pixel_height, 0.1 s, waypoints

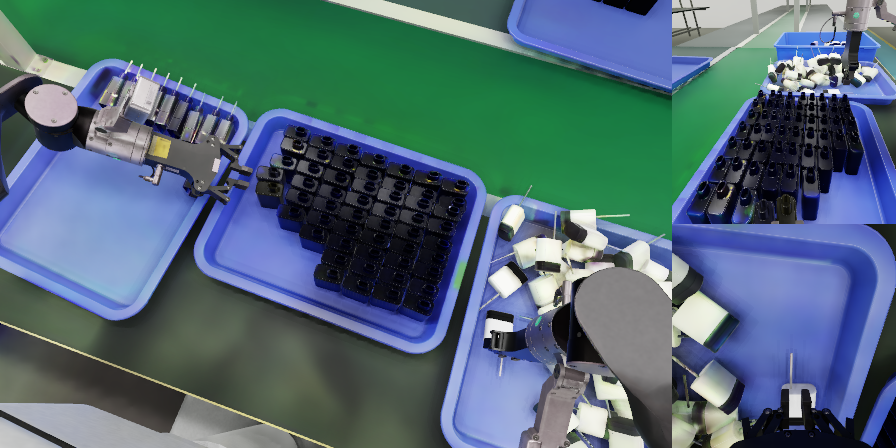R 245 707 73, 0 100 1, -98 0 22, 11. L -139 675 326, 90 42 -13, -15 1 -99, 16. Camera 763, 0 94 35, 100 0 0

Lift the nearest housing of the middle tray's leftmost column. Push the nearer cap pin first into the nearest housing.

R509354042500500500499 L252181079498497490499
